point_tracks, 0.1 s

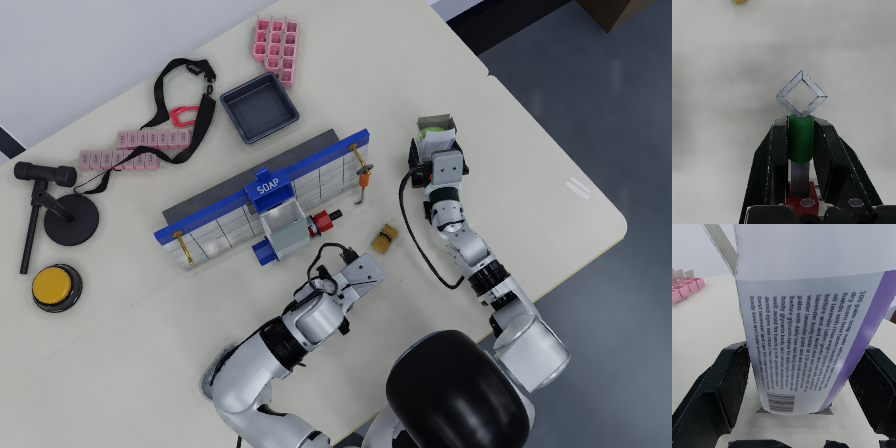R 170 -144 1162, -12 -89 43, 99 -12 4, 61. L 13 122 1085, 25 8 97, 59 78 -21, 15. Camera 1139, 0 -29 -96
0: (445.1, 202.3, 1.110)
1: (409.4, 145.1, 1.160)
2: (454.6, 140.0, 1.163)
10: (325.0, 300.7, 0.970)
11: (350.4, 306.7, 1.082)
12: (338.0, 289.6, 1.089)

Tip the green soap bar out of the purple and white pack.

0: (454.2, 216.8, 1.078)
1: (406.1, 169.4, 1.140)
2: (446.7, 151.5, 1.134)
10: (301.5, 323.3, 0.935)
11: (330.0, 298.3, 1.047)
12: (320.9, 289.6, 1.047)
